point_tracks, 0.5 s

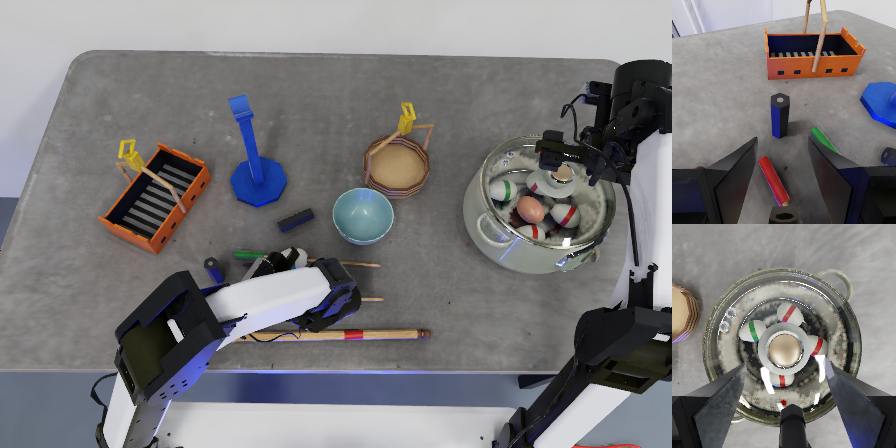R 380 -89 752, 6 12 99, 98 20 -8, 72. L -166 97 816, -74 -19 65, 52 -77 36, 47. Camera 852, 2 -45 -89
0: (611.1, 147.4, 0.634)
1: (542.9, 163.4, 0.756)
2: (601.3, 174.2, 0.749)
10: (286.9, 299.7, 0.739)
11: (252.0, 264.1, 0.829)
12: (229.2, 295.7, 0.804)

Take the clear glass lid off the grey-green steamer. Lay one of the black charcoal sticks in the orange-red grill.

0: (611.0, 147.4, 0.634)
1: (543.1, 163.3, 0.757)
2: (601.0, 174.0, 0.749)
10: (282.0, 298.6, 0.752)
11: (246.1, 262.8, 0.838)
12: (223.4, 293.0, 0.813)
